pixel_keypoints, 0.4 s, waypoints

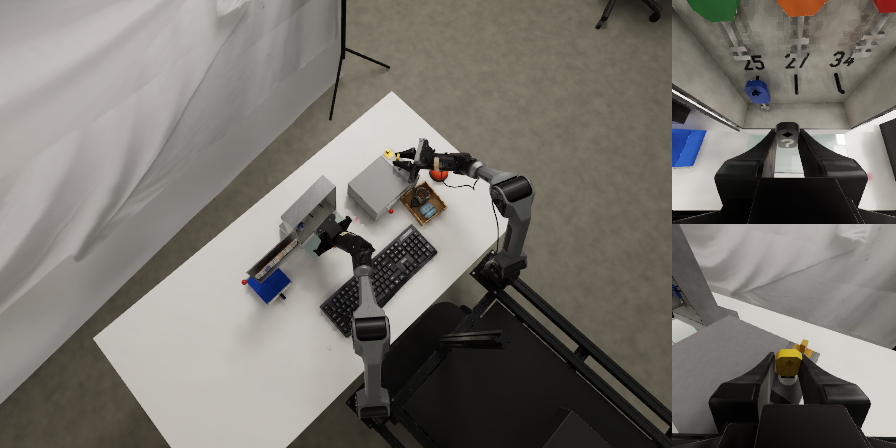R 216 -229 1433, -88 -15 46, 29 -92 27, 25. L -48 22 1383, -54 -22 81, 67 -70 26, 25. Camera 1434, -1 -28 -96

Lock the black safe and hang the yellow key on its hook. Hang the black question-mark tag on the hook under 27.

R595407500561406502562399498 L504516487488494485481505488
